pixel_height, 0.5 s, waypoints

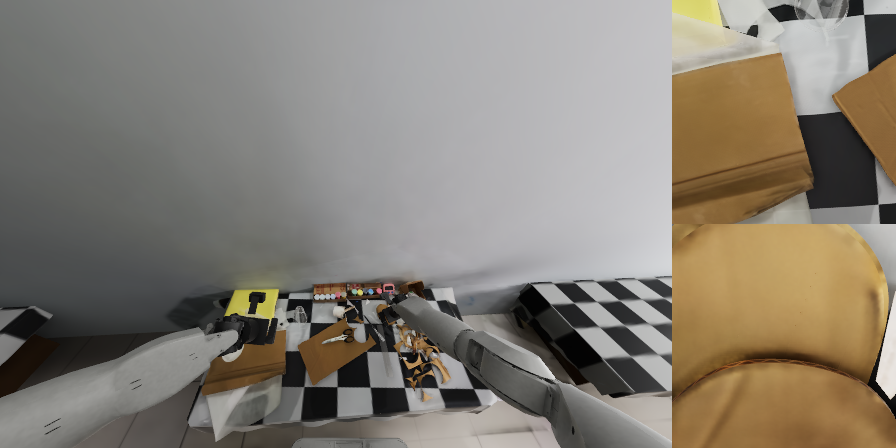R 283 1007 442, -6 99 15, 92 -1 40, 89. L -244 658 254, 2 91 42, 100 1 -8, 89. Base. Camera 1021, 0 64 77, 100 0 0

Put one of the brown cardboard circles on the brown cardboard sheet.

R389317015500500500494 L261328363500500500501 B500500499
